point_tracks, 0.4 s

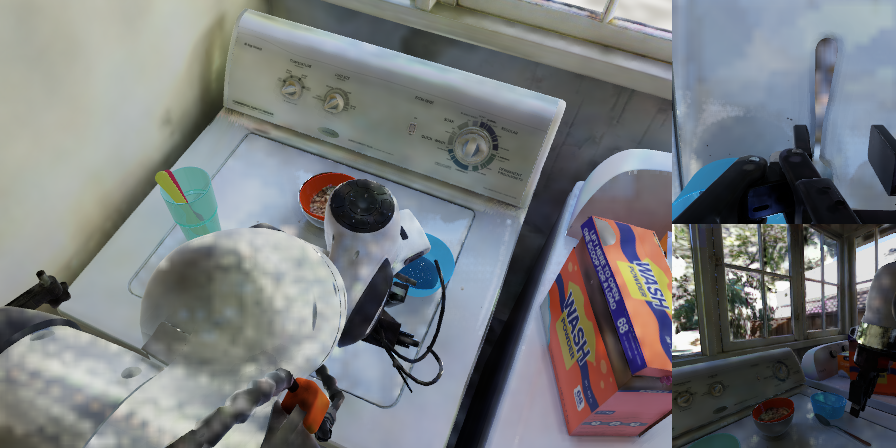R 40 114 943, 4 40 92, -94 -30 17, 35. Camera 908, 0 -61 -79
0: (360.7, 271.7, 0.833)
1: (377.5, 301.8, 0.939)
2: (344.7, 290.8, 0.948)

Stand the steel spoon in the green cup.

0: (356.5, 274.9, 0.832)
1: (373.9, 304.9, 0.937)
2: (341.5, 294.0, 0.946)
